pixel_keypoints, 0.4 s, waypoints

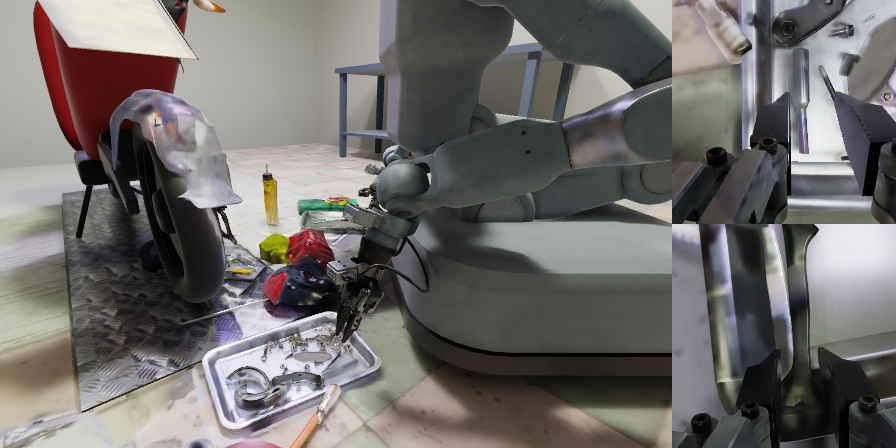R 124 4 1407, -34 87 36, 16 -32 93, 21. L 12 208 645, -37 92 11, -48 -29 83, 23. Camera 497, 0 -94 -33

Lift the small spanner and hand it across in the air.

R540465502529505509529502495 L530578500502655496511672504
